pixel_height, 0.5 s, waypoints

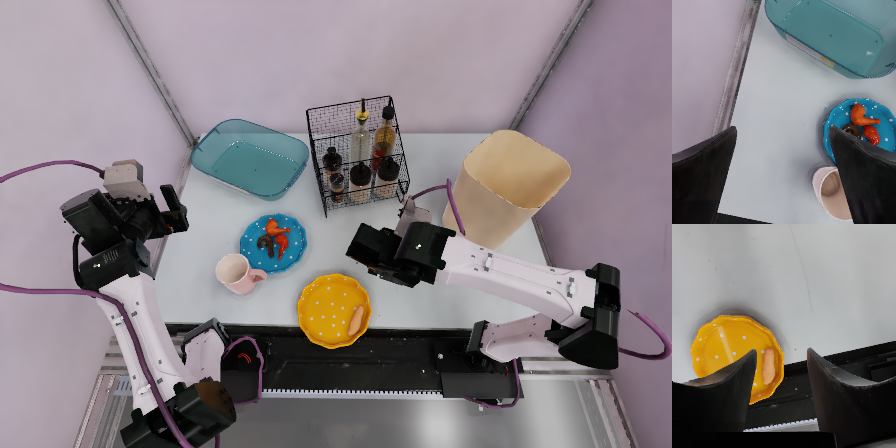R 103 673 286, 8 83 55, 95 11 -31, 46. L -396 576 383, -13 43 89, 99 0 15, 85. Camera 849, -2 86 51, 100 3 0

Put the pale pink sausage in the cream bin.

R356311087482503492499 L162211274500500500501
